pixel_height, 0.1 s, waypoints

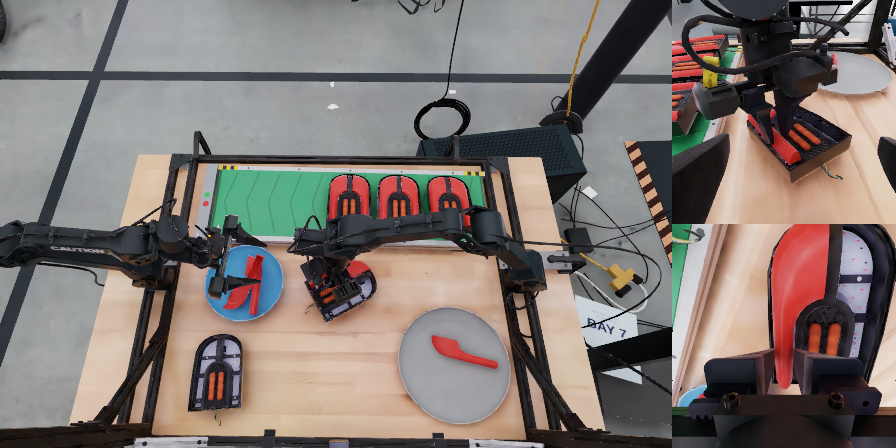R -25 967 297, -23 97 -7, 47 4 -88, 18. L -172 848 289, 96 27 -10, -10 1 -99, 79. Camera 1034, 0 91 41, 100 0 0

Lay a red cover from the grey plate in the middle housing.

R325277062500500500495 L258262187500500500501
